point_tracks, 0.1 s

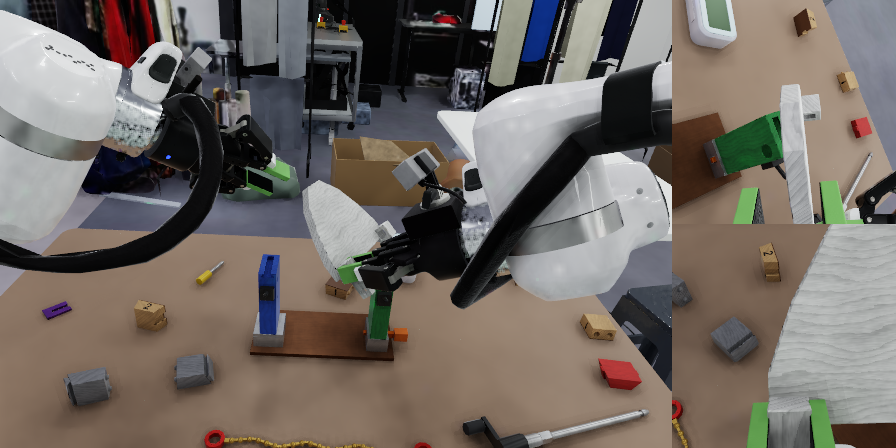R 24 60 629, -80 24 54, 44 -37 82, 22. L -87 -62 642, 73 31 61, 67 -46 -58, 33. Camera 593, 6 -87 -49
0: (436.8, 249.6, 0.563)
1: (347.2, 276.2, 0.612)
2: (360.2, 262.2, 0.646)
10: (191.0, 141.9, 0.570)
11: (284.0, 168.0, 0.627)
12: (260.9, 188.0, 0.658)

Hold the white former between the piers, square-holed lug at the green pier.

0: (432.8, 249.7, 0.560)
1: (346.6, 271.9, 0.618)
2: (353.0, 265.2, 0.634)
10: (190.7, 142.1, 0.569)
11: (283.8, 168.3, 0.627)
12: (260.8, 188.2, 0.658)
